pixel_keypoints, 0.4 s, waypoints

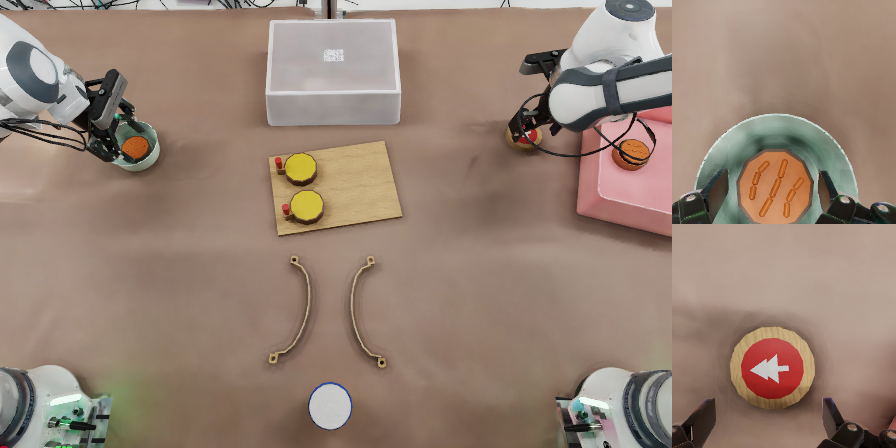R 450 -199 966, 1 37 93, 98 -20 7, 84. L -459 -178 970, 36 39 85, -14 92 -36, 72. Camera 867, 0 -37 -93

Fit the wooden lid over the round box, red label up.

R714331539668386533712372535 L253331487291408487305353490
